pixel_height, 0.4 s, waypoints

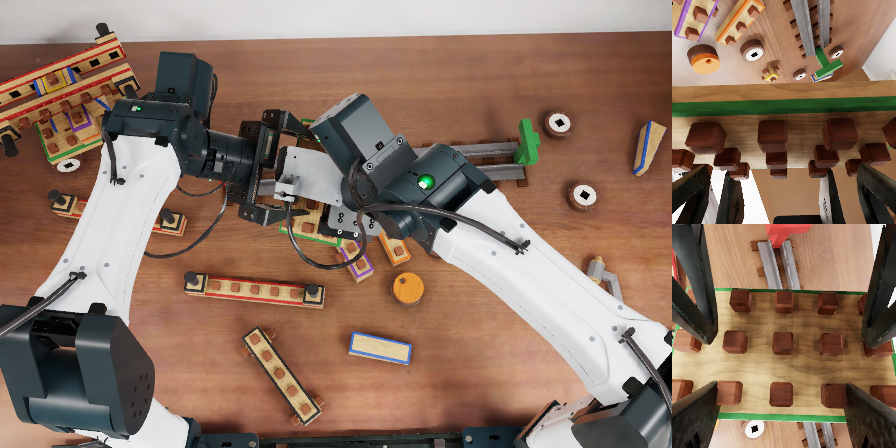R 0 648 298, -30 85 44, 20 -39 90, 77. L -45 654 314, 83 56 6, 21 -40 89, 93. Camera 898, -1 94 35, 100 1 0

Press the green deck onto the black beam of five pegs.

R340185249500500500459 L310178237499499502501
